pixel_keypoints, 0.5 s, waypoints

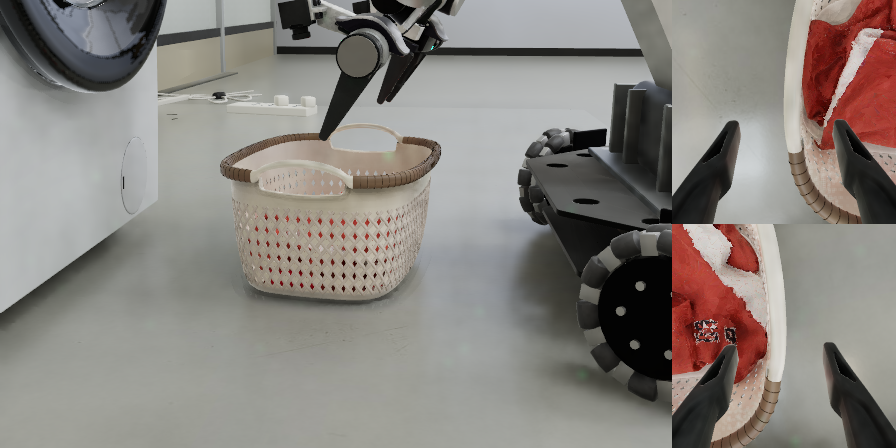R 68 -179 1156, -42 84 34, 33 -21 92, 41. L -8 -105 874, -42 84 34, 19 -29 94, 41. Camera 329, 0 -97 -25

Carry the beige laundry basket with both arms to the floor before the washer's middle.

R585180498540304497549298498 L536180505493334504476345505
